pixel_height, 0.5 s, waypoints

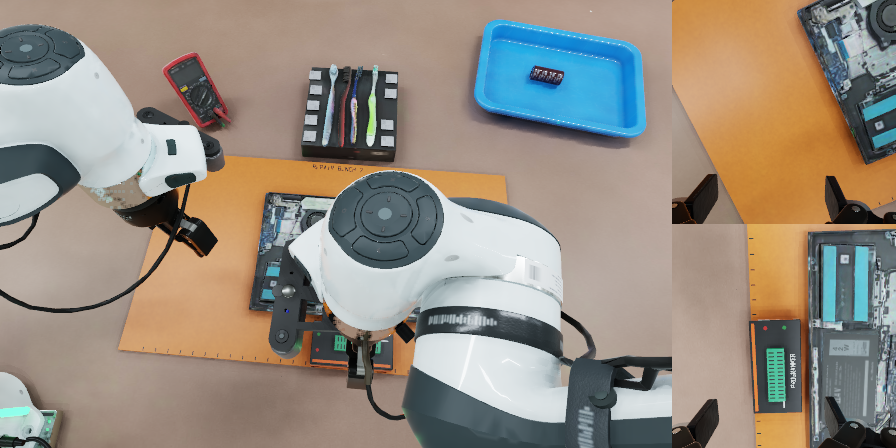R 31 591 121, 0 100 0, 8 0 100, 88. L -232 587 259, 0 100 1, 87 0 -49, 87. Camera 709, 0 90 43, 100 0 0

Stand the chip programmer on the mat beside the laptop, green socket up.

R357333116500500500499 L180238122500500500501
